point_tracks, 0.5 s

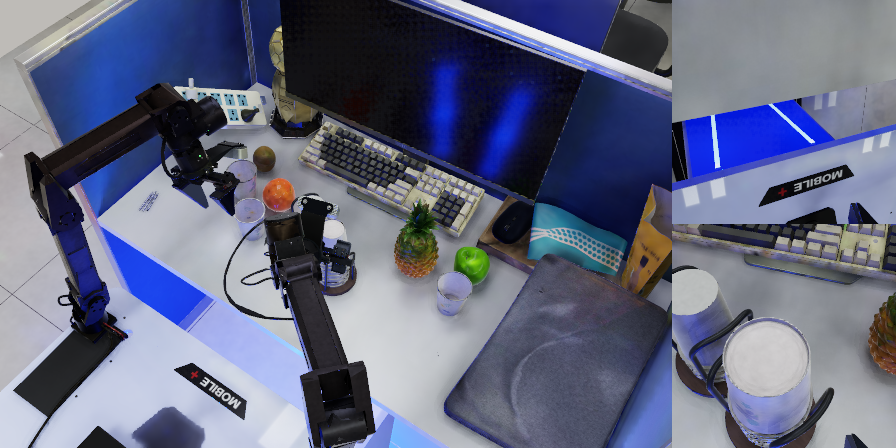R -29 34 1273, 27 -23 94, 94 25 -21, 71. L -235 -33 1300, 31 76 57, 73 19 -66, 82. Camera 1241, 0 -61 -79
0: (300.9, 258.8, 1.161)
1: (298.8, 235.6, 1.283)
2: (343.1, 247.8, 1.263)
10: (190.4, 157.0, 1.232)
11: (233.0, 211.6, 1.266)
12: (201.5, 202.6, 1.333)

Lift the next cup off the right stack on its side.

0: (301.7, 257.4, 1.159)
1: (300.3, 233.8, 1.281)
2: (344.2, 246.5, 1.261)
10: (190.4, 157.1, 1.232)
11: (233.0, 211.7, 1.266)
12: (201.6, 202.7, 1.333)
